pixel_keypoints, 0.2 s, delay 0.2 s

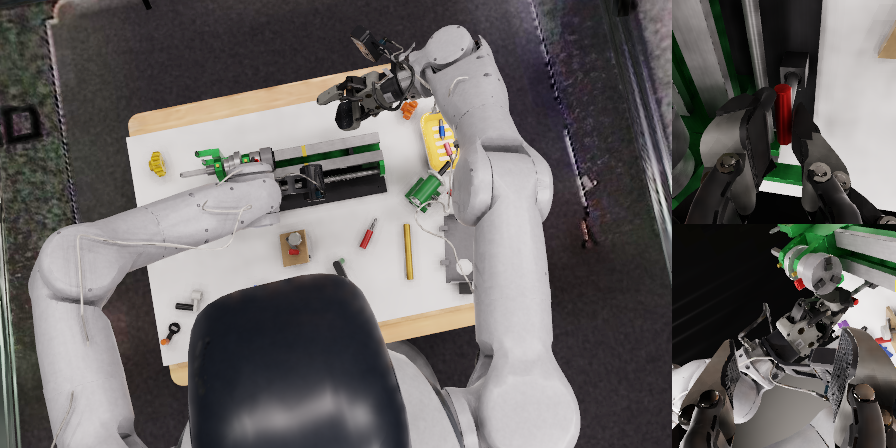R -11 -210 1178, -88 25 42, 48 35 80, 61. L -139 -50 1297, -2 -3 100, 16 99 3, 9. Camera 1361, 0 -15 -99

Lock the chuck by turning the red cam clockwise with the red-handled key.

R553297500484313502504344498 L426463505432471504430456505
